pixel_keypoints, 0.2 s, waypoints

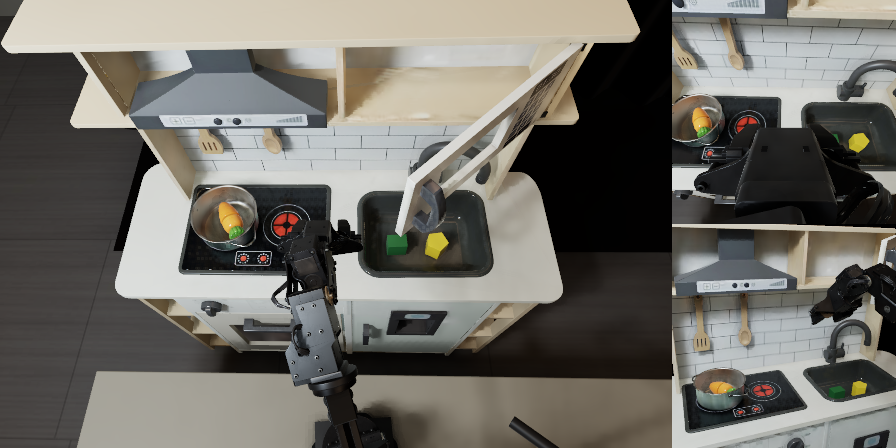R -17 8 560, 4 -41 91, 100 -1 -5, 39. Camera 736, -4 -46 -89

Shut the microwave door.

R494616448481523455532530449
